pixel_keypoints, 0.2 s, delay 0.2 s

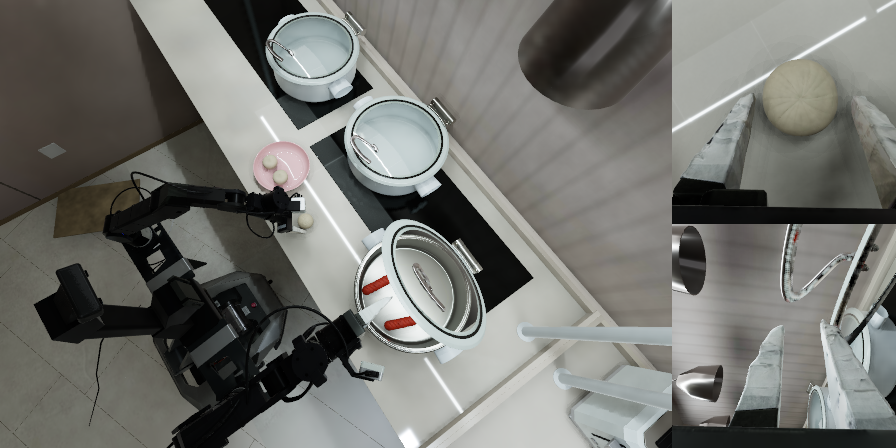R 95 154 614, 83 -53 18, 6 39 92, 28. L -108 -10 1040, 64 21 74, 4 95 -30, 65. Camera 1009, 0 -31 -95

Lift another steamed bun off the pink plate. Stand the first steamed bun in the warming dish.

R482658573522585565527608601 L430468472459500474460467472
